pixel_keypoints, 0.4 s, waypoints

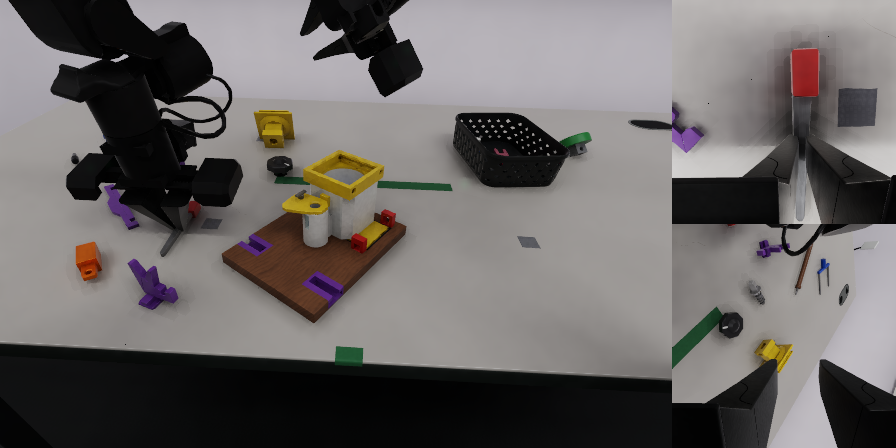R -22 -209 412, -67 21 72, -49 -84 -22, 28. L -207 -1 471, 1 70 72, 100 5 -6, 8. Camera 301, 2 -80 -60

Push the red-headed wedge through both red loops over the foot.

R513158540455288532436237537 L292309450349446453336444459
